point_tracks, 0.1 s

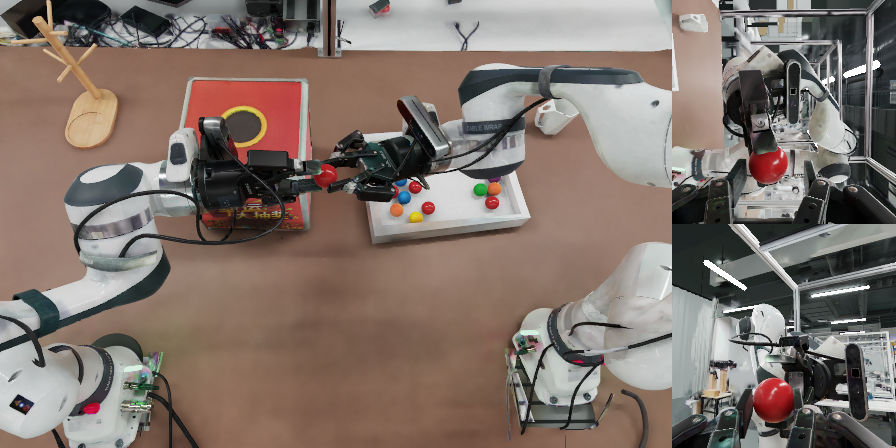R -11 -76 637, -86 27 -43, -43 -84 33, 36. L -32 -73 623, 99 -10 5, 1 -38 -92, 52. Camera 1027, 2 -38 -92
0: (389.8, 160.7, 0.688)
1: (336.7, 190.3, 0.628)
2: (322.0, 162.4, 0.647)
10: (237.9, 184.1, 0.617)
11: (314.3, 165.2, 0.590)
12: (316.2, 187.8, 0.656)

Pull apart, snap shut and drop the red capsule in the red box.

0: (391.6, 160.5, 0.686)
1: (333.7, 180.9, 0.631)
2: (328.3, 170.8, 0.638)
10: (241.7, 182.7, 0.621)
11: (318.0, 164.6, 0.595)
12: (319.0, 187.1, 0.661)
